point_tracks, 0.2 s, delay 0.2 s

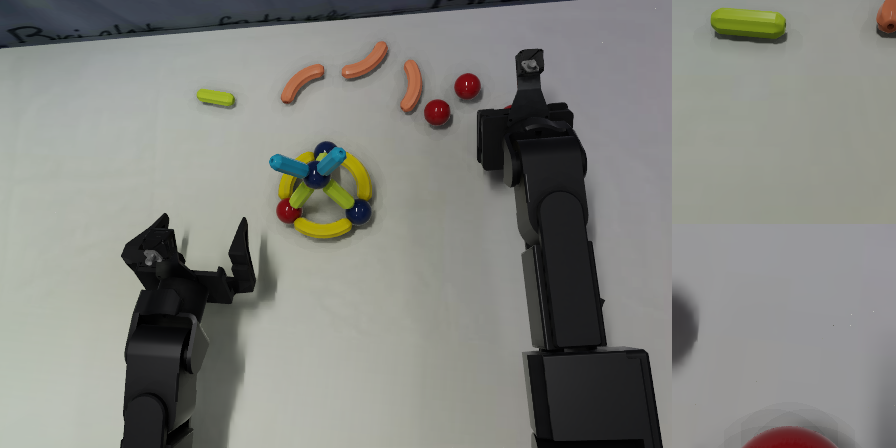R 229 -136 767, 6 -44 89, 99 -7 -10, 58. L -165 2 733, 12 -81 58, 99 5 -13, 99. Camera 752, -12 -24 -96
0: (533.3, 150.2, 0.660)
1: (480.8, 122.6, 0.771)
2: (542.2, 117.2, 0.763)
10: (177.3, 311.6, 0.664)
11: (250.0, 228.0, 0.725)
12: (157.9, 223.0, 0.741)

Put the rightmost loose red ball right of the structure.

0: (534.3, 150.2, 0.660)
1: (496.5, 121.2, 0.769)
2: (528.2, 118.5, 0.765)
10: (175.2, 311.6, 0.663)
11: (248.1, 227.9, 0.725)
12: (156.0, 223.0, 0.740)
